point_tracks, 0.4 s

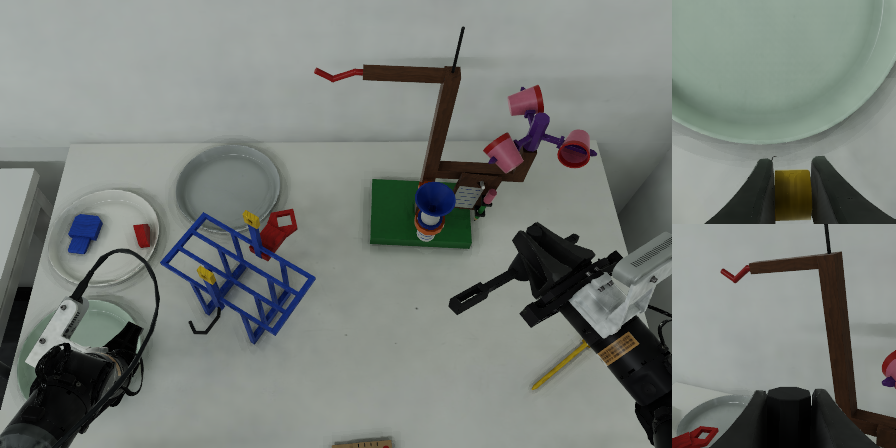R 221 20 677, -53 -74 41, 83 -37 42, 16. L -302 208 831, -16 21 96, 44 -86 26, 14. Camera 912, 0 -50 -87
0: (608.2, 327.9, 0.628)
1: (520.6, 247.6, 0.670)
2: (542.6, 235.6, 0.685)
10: (98.0, 377.3, 0.715)
11: (124.1, 363.2, 0.835)
12: (111.1, 385.7, 0.827)

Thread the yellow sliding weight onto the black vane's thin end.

0: (608.4, 327.7, 0.628)
1: (525.4, 244.9, 0.673)
2: (538.3, 237.9, 0.682)
10: (111.8, 371.8, 0.729)
11: (148.7, 375.6, 0.844)
12: (143.9, 389.9, 0.838)
